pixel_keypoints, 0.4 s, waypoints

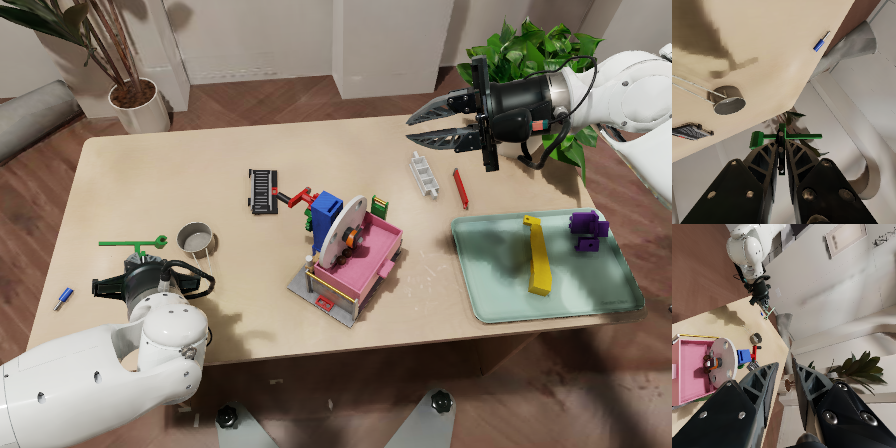R 114 -133 595, -93 12 36, -27 -86 -42, 16. L -321 52 718, -51 -40 76, -83 -1 -56, 5. Camera 816, 0 -53 -85

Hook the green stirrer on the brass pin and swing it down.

R653290451566352480557323475 L342585467326513471339518468
